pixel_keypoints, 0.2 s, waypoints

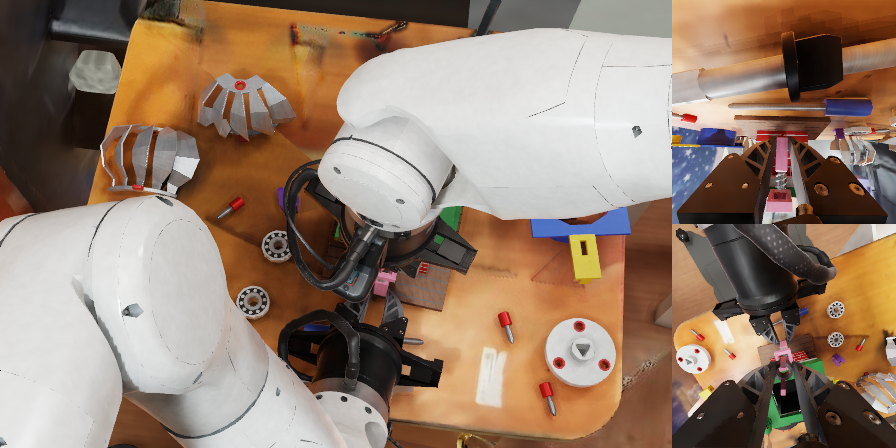R 48 25 848, 1 35 94, -88 -44 18, 21. L 43 69 932, 19 -56 81, -97 -21 9, 13. Camera 924, 0 -39 -92

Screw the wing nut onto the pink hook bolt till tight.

R559466500563549502543534498 L523725491537598492556605493
